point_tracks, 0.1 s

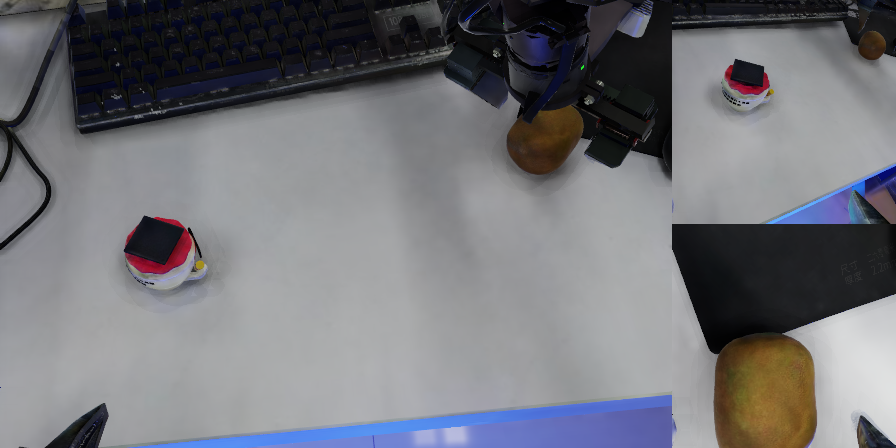R 179 -86 745, 22 31 92, 78 51 -36, 83. L -185 114 542, 43 -46 78, 90 10 -43, 83. Camera 624, 0 -55 -83
0: (545.4, 53.4, 0.634)
1: (494.5, 95.3, 0.763)
2: (599.5, 152.4, 0.726)
10: (-125.6, 553.9, 0.448)
11: (102.0, 425.3, 0.519)
12: (-22.8, 392.9, 0.564)

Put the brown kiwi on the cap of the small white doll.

0: (543.5, 67.6, 0.658)
1: (497.1, 107.4, 0.786)
2: (592.3, 158.8, 0.751)
